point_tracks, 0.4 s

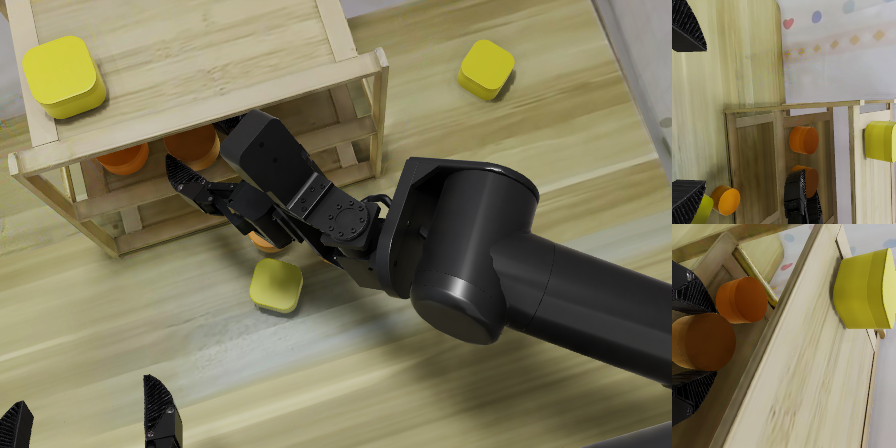R -140 -80 843, -68 -41 61, 61 -77 17, 50. L -222 145 750, -16 -65 74, 98 -20 4, 105. Camera 979, 0 -22 -98
0: (272.3, 189.8, 0.770)
1: (174.3, 170.7, 0.837)
2: (218.9, 118.1, 0.849)
10: (80.2, 506.5, 0.661)
11: (157.8, 371.5, 0.752)
12: (19.5, 400.5, 0.747)

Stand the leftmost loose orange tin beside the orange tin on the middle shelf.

0: (256.4, 174.4, 0.782)
1: (156.7, 161.2, 0.848)
2: (208.9, 100.5, 0.862)
